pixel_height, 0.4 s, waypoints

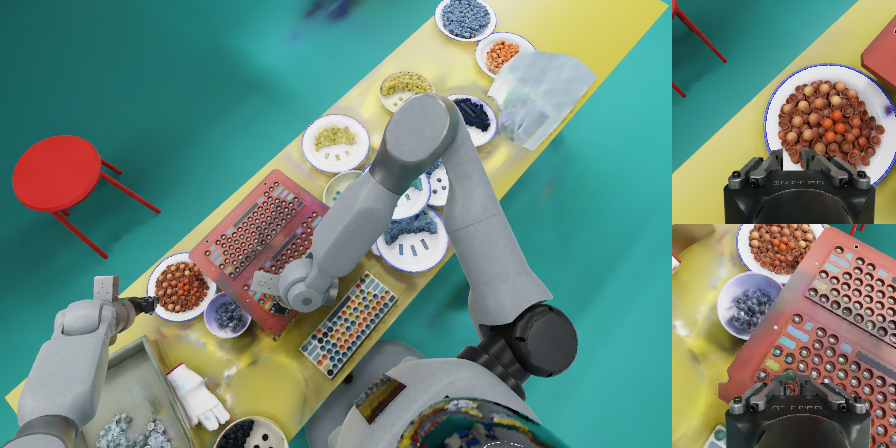R -154 1029 187, -33 94 11, 17 -6 98, 14. L -483 1085 190, -1 94 35, 100 0 3, 23. Camera 1148, 0 94 35, 100 0 0

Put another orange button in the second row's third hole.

R274297114500500500486 L155297060499511499502
